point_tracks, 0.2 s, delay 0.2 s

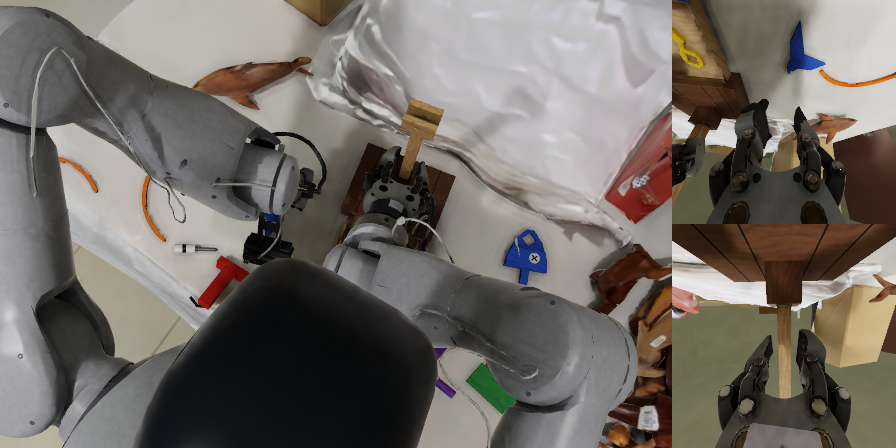R 106 -89 1143, 30 -67 68, -93 -35 8, 34. L -75 -60 1170, 11 -1 99, -97 -24 10, 31. Camera 1221, 0 -23 -97
0: (387.0, 217.5, 1.061)
1: (425.3, 169.7, 1.141)
2: (391.0, 157.3, 1.145)
10: (271.2, 180.5, 1.051)
11: (270.1, 180.2, 1.172)
12: (302.7, 188.1, 1.167)

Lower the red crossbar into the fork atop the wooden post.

0: (385.9, 222.3, 1.054)
1: (425.9, 174.2, 1.133)
2: (388.7, 160.7, 1.137)
10: (271.2, 180.4, 1.051)
11: (269.8, 180.1, 1.173)
12: (303.1, 188.2, 1.167)
